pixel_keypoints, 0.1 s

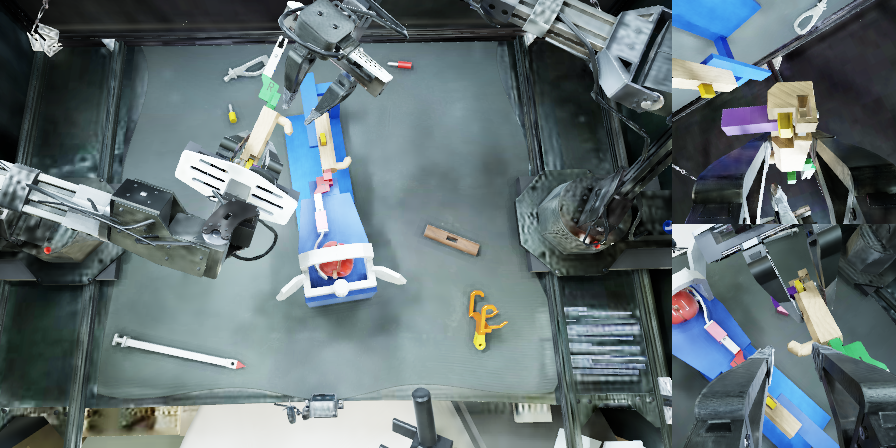R -49 -154 578, -56 68 48, -77 -63 0, 28. L -112 -115 609, 5 -63 77, -88 -40 -27, 25. Camera 812, 1 -25 -97

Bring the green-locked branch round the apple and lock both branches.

R519218459479337515449297495 L419453505417398528429409519
